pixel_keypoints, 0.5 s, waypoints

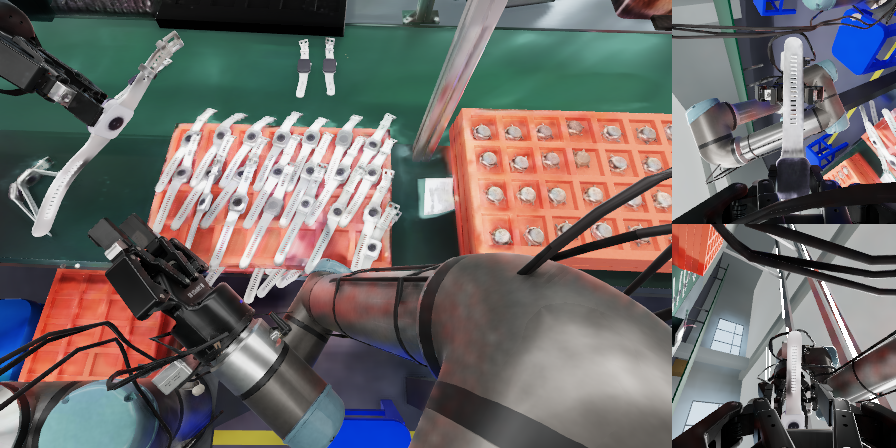R -230 5 367, -67 -73 -11, 4 11 -99, 48. L -240 -112 353, 80 59 10, -5 -11 99, 35. Camera 710, -1 -39 -92

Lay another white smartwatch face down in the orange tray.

R313560476254436485203431468 L163225501273341454260334550
